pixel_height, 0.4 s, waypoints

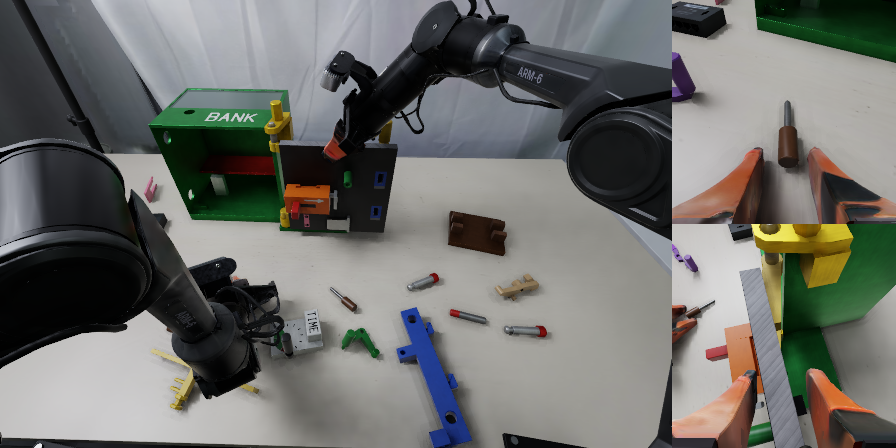R -4 267 461, -61 77 19, 30 1 95, 36. L -203 472 319, -35 48 80, 91 0 40, 28. Camera 481, 0 70 72, 100 0 0

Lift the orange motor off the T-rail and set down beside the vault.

R339141226501501501564 L225287010500500500502
